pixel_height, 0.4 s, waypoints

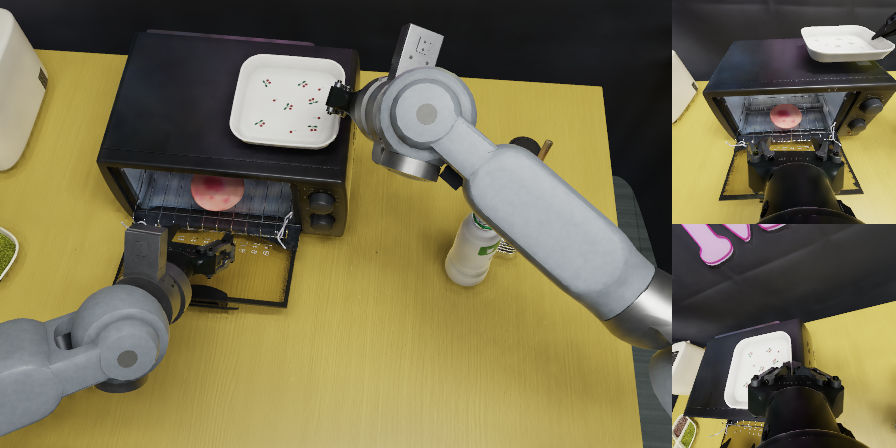R 7 756 563, -26 75 61, 92 39 -10, 4. L -187 872 430, 11 67 73, 99 1 -16, 75. Camera 995, 0 89 45, 100 0 0

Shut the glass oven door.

R340105239500500500496 L204242126500502499495
